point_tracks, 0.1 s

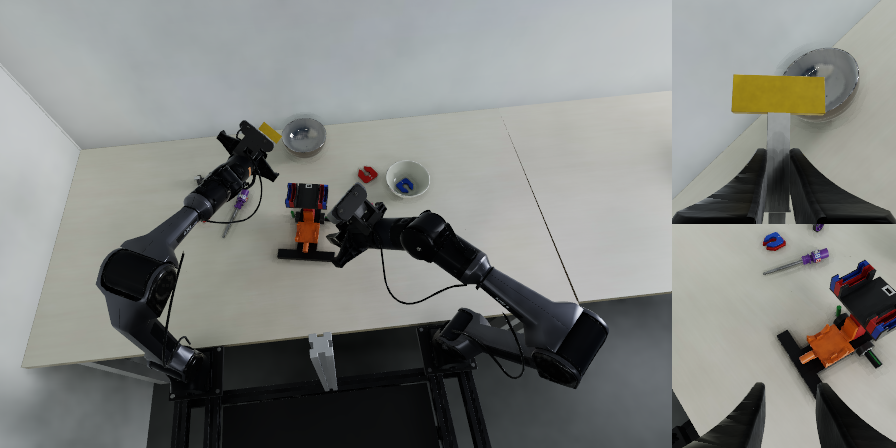R 3 19 798, -62 2 79, 57 -68 46, 28. L -195 -193 963, 15 -48 87, 77 61 21, 13. Camera 998, -1 -47 -88
0: (377.9, 233.1, 0.704)
1: (330.9, 240.9, 0.787)
2: (344.1, 225.1, 0.809)
10: (241.3, 163.5, 0.860)
11: (263.7, 151.4, 0.967)
12: (253.1, 143.0, 0.960)

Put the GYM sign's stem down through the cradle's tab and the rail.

0: (377.9, 233.1, 0.704)
1: (331.0, 240.9, 0.788)
2: (344.0, 225.1, 0.810)
10: (240.2, 166.6, 0.838)
11: (264.8, 149.1, 0.938)
12: (259.1, 142.8, 0.932)
